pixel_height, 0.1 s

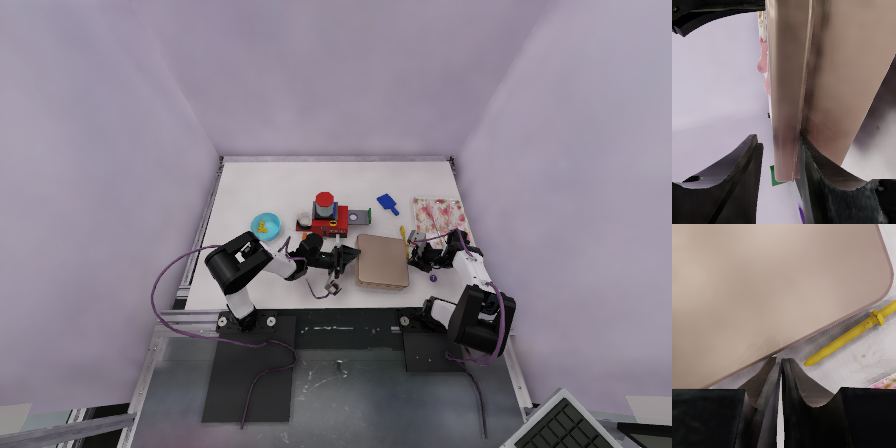R 279 885 367, -65 67 37, 50 1 87, 0. L 76 851 374, 96 29 -3, -29 96 -1, 28. Camera 945, 1 86 51, 100 -1 0

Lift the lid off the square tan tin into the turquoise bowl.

R410261061500500500501 L355255095500499501499
